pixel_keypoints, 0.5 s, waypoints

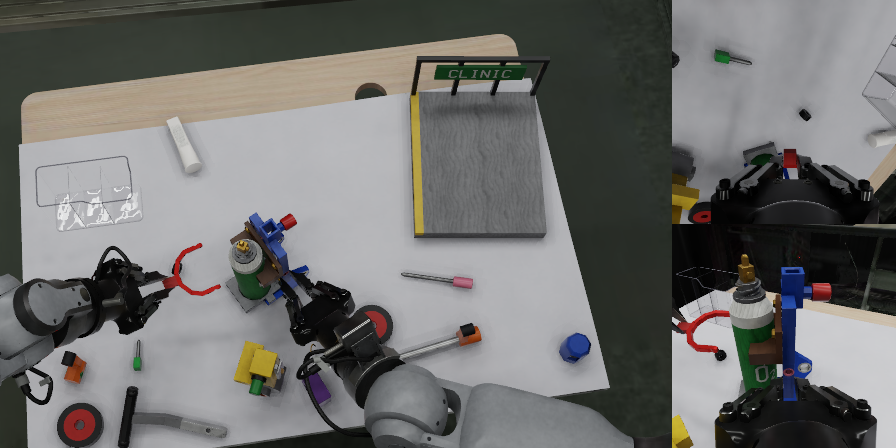R -69 71 1257, -51 -48 71, 81 -55 21, 12. L -224 80 1219, 39 -9 92, -42 -90 9, 14. Camera 1270, 0 -35 -94

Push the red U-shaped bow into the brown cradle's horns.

R494650500444583501455571499 L295619484346598486353618485
